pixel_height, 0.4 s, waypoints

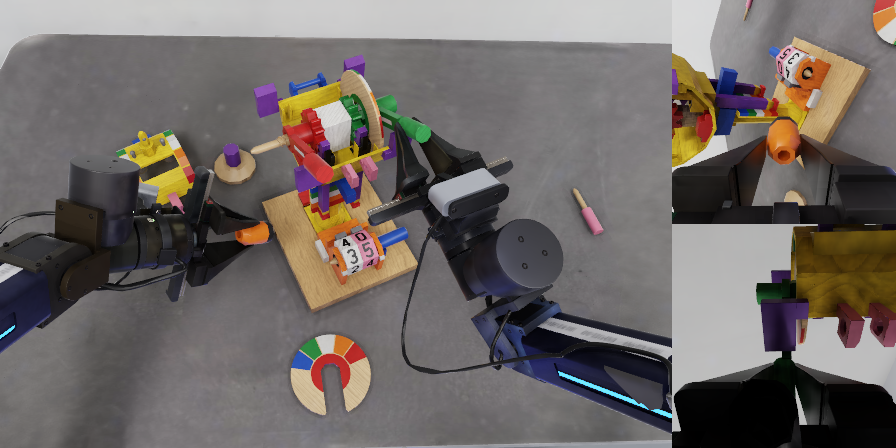R 89 419 367, -42 -24 88, -90 -1 -43, 18. L -97 547 307, 73 55 40, -31 80 -52, 27. Camera 700, 2 86 51, 100 -2 0

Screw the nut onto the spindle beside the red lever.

R409130281500500500482 L217189224494489440473
